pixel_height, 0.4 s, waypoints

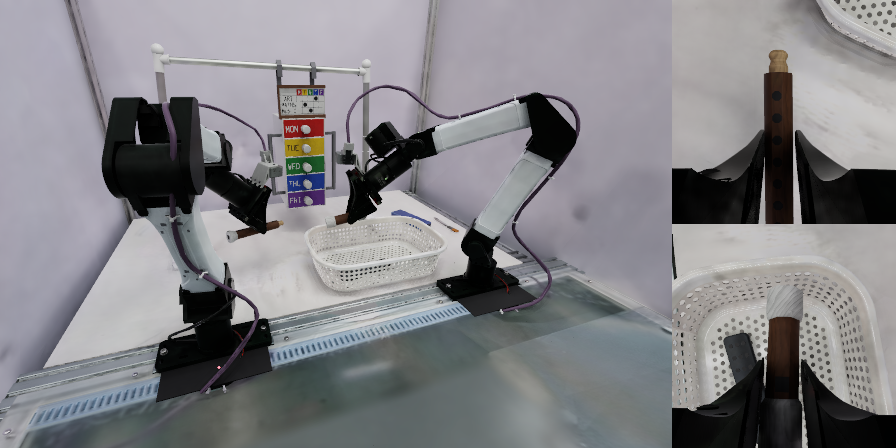R 36 304 742, -80 59 -15, -18 0 98, 26. L -189 325 726, 52 69 51, 67 5 -74, 20. Camera 456, 0 40 91, 100 0 0

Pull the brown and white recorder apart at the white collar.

R292223143506552505474 L214248075498464494480
